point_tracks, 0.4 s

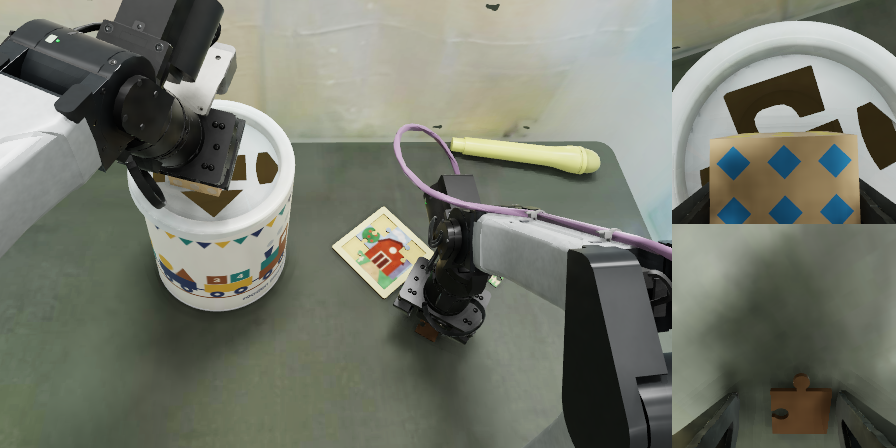R 127 131 754, -10 50 86, 87 46 -17, 49. L -143 -76 574, 2 3 100, 97 24 -3, 55. Camera 713, 10 -51 -86
0: (452.8, 283.7, 0.651)
1: (405.8, 306.6, 0.760)
2: (451.0, 331.4, 0.749)
10: (159.9, 128.7, 0.454)
11: (233.7, 160.5, 0.573)
12: (164.6, 143.3, 0.575)

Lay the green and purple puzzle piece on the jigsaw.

0: (452.8, 288.4, 0.651)
1: (410.4, 313.0, 0.760)
2: (447.2, 333.1, 0.750)
10: (160.1, 128.7, 0.454)
11: (231.4, 159.9, 0.573)
12: (166.9, 143.9, 0.575)
